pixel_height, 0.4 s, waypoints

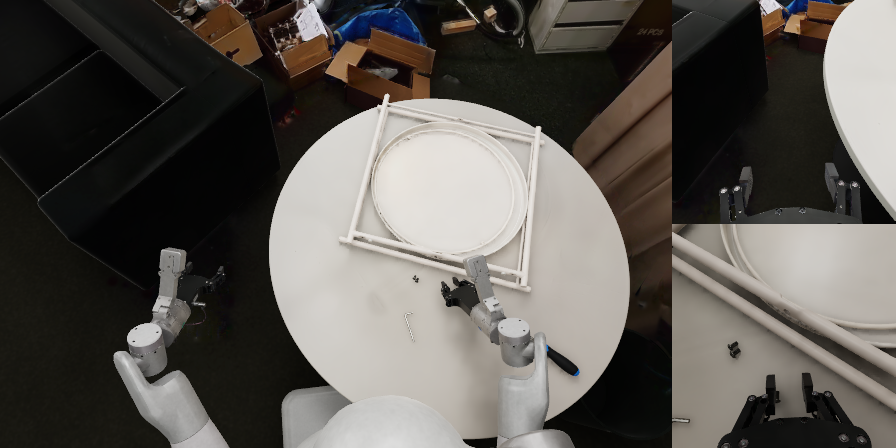R 292 1060 284, -26 70 66, 93 0 36, 25. L -312 977 296, 14 59 79, 99 -4 -15, 71. Camera 1113, 0 92 39, 100 0 0

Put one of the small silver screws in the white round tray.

R449293043498500499499
